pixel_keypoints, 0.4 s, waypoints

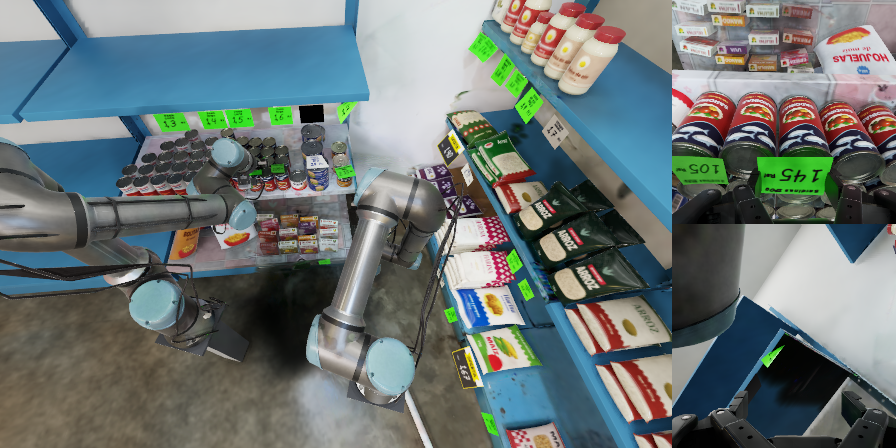R 81 -117 934, -15 -93 -35, 50 -37 78, 87. L -310 -209 1051, -7 -6 100, -99 9 -6, 62. Camera 1453, 0 -55 -84

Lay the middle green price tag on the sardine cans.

R528498500517455500531441500 L407408462402416466429414467
